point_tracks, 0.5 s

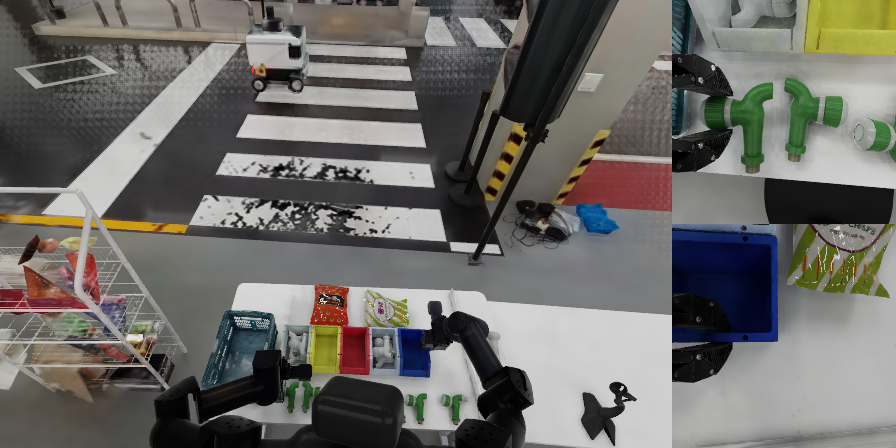R 370 505 1357, 0 56 83, 100 4 -2, 10. L -207 633 1254, 0 71 70, 2 70 -71, 40. Camera 1386, 1 -70 -72
0: (433.7, 339.2, 1.258)
1: (422.7, 347.0, 1.358)
2: (430.2, 347.4, 1.357)
10: (277.6, 379.4, 1.169)
11: (280.6, 400.0, 1.232)
12: (282.1, 383.2, 1.275)

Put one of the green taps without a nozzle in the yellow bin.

0: (433.8, 339.2, 1.258)
1: (424.0, 347.1, 1.358)
2: (428.9, 347.4, 1.357)
10: (280.7, 369.0, 1.148)
11: (284.1, 387.4, 1.219)
12: (285.1, 375.0, 1.250)
